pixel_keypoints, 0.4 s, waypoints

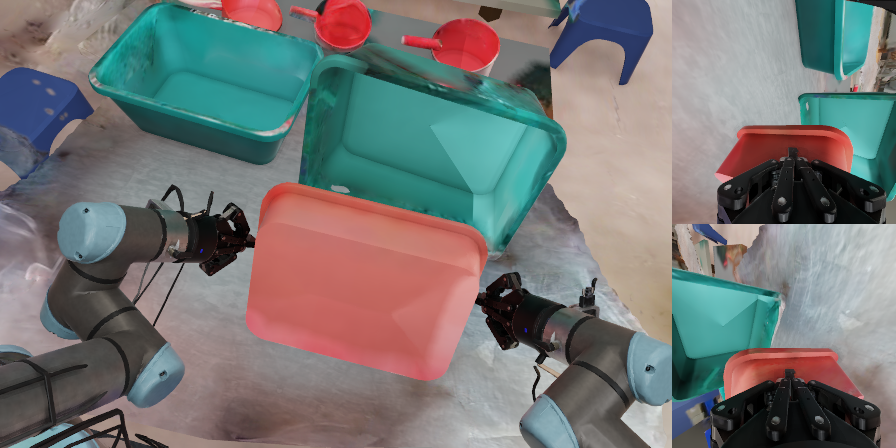R 245 128 856, -40 -14 90, 3 99 16, 1. L -149 31 874, 52 7 85, 46 -86 -21, 0. Camera 956, 9 -54 -84

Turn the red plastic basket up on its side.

R697651487641616489642629487 L362528484416529487411545485
